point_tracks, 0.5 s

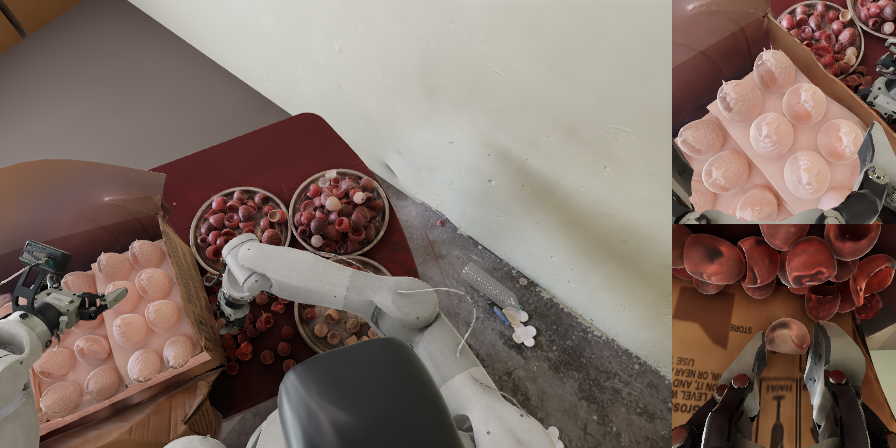R -256 227 1102, -35 61 71, 58 74 -35, 30. L -440 99 871, 24 -46 86, 95 28 -12, 126. Camera 1169, -1 -42 -91
0: (236.1, 295.9, 1.017)
1: (220.3, 313.2, 1.111)
2: (230.9, 330.5, 1.094)
10: (45.9, 319.0, 0.769)
11: (131.9, 289.5, 0.863)
12: (60.7, 266.3, 0.880)

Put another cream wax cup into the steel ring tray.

0: (241.5, 294.4, 1.013)
1: (228.6, 317.2, 1.102)
2: (233.2, 324.1, 1.095)
